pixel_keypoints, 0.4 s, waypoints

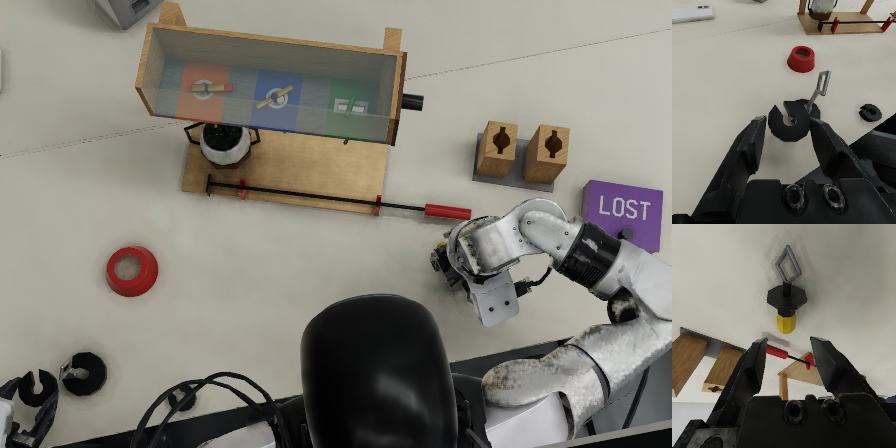R 149 33 1052, -11 6 99, -89 43 -12, 46. L -358 200 1000, 23 -60 77, 96 28 -7, 44. Camera 1085, 0 -27 -96

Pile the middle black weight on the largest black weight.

R645535500639523500597555500 L160873501231771500217761498
